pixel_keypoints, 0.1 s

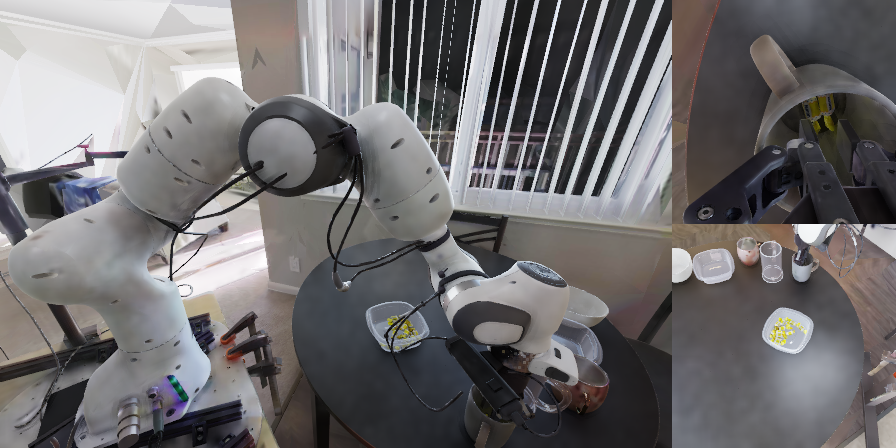R 323 387 565, 1 91 41, -25 -40 88, 21. Camera 663, -1 -91 -41

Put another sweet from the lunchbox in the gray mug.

R662706484657785478640752489
